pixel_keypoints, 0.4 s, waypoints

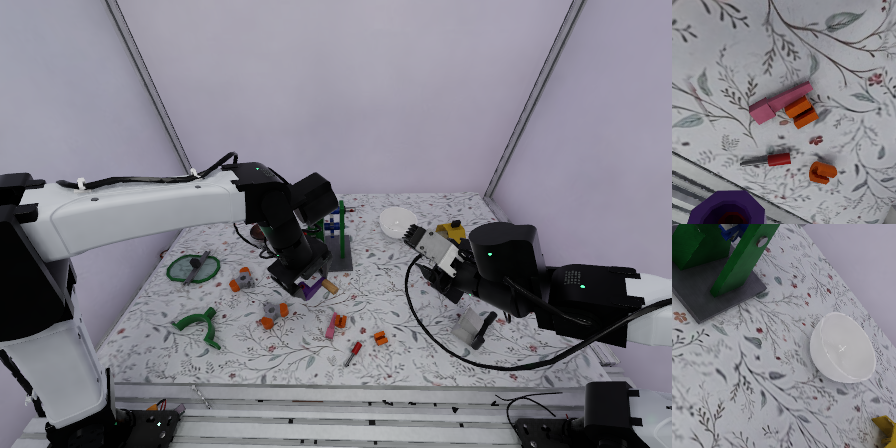R 185 69 512, -35 -16 92, 57 -81 8, 41. L -48 125 513, 25 73 64, 66 -61 44, 59. Camera 598, -2 -74 -67

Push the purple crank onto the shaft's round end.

R621592524564566512580523489 L429500524463540526454561563
